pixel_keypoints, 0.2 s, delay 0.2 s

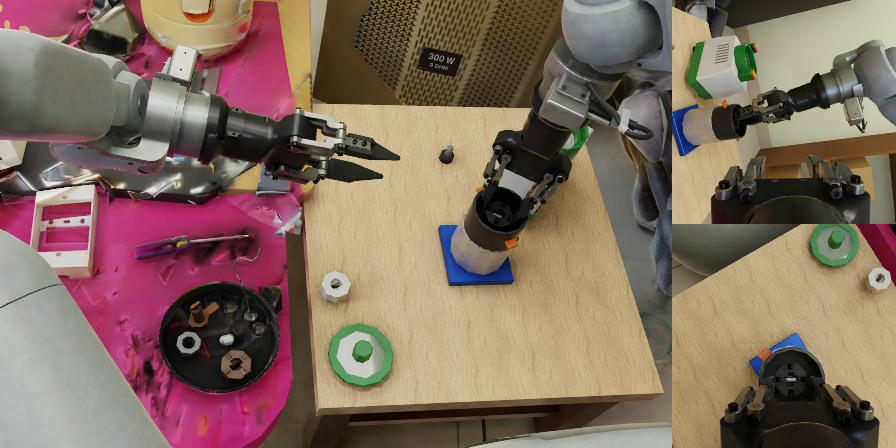R 205 -13 930, -21 63 75, -90 -43 11, 35. L 47 -62 784, 95 18 26, 31 -36 -88, 45. Camera 869, 14 -51 -85

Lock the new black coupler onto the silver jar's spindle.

R701388504668493506654481502 L435378500556391497532433502
